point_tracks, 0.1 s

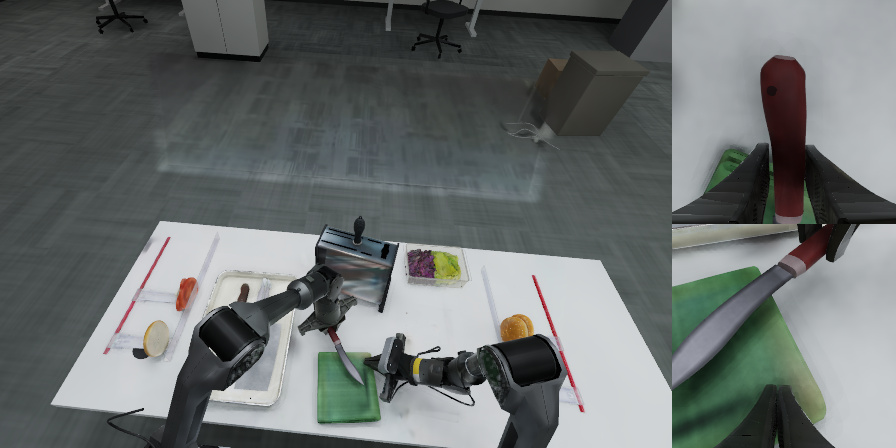R 84 355 841, -78 13 61, 37 -70 62, 0. L -19 276 871, 3 71 71, 85 -39 36, 19. Camera 897, 3 -66 -75
0: (412.2, 369.4, 0.768)
1: (367.6, 366.4, 0.835)
2: (370.0, 358.9, 0.847)
10: (326.9, 304.0, 0.786)
11: (335.3, 324.4, 0.878)
12: (322.6, 331.9, 0.864)

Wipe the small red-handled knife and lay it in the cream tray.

0: (412.2, 370.6, 0.769)
1: (368.2, 368.8, 0.836)
2: (370.5, 361.3, 0.849)
10: (326.9, 305.8, 0.789)
11: (331.9, 328.6, 0.876)
12: (325.4, 332.4, 0.868)
